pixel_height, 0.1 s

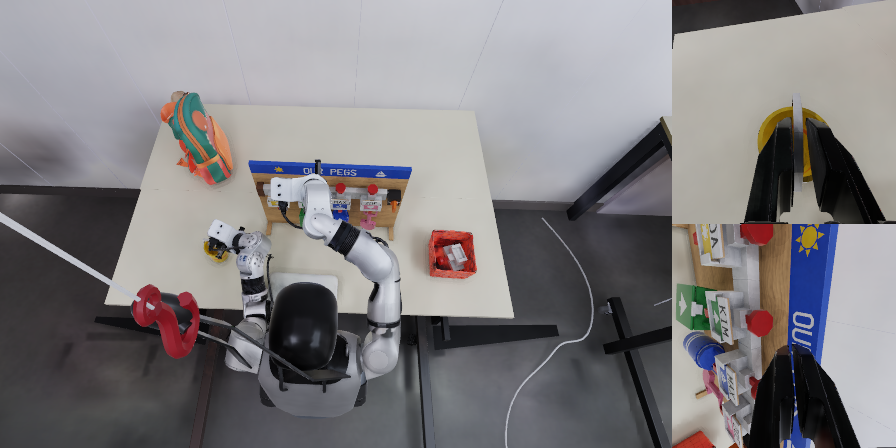R -58 741 496, -15 71 69, 1 -70 71, 0. L -342 969 440, -82 50 27, 31 0 95, 8. Camera 1069, 1 89 46, 100 -1 0

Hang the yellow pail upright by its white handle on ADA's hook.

R309181328500500500500 L216240103500503500509
